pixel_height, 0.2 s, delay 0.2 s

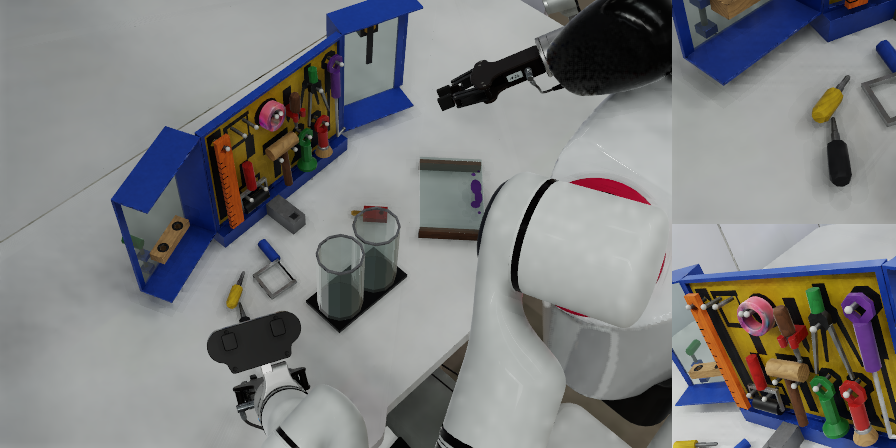R 157 879 889, -89 44 -9, 7 33 94, 22. L -86 1000 512, -19 79 59, 95 0 31, 23. Camera 1050, 0 80 60, 100 0 0

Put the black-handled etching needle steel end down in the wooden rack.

R461097165539486506499 L267380051500500500501
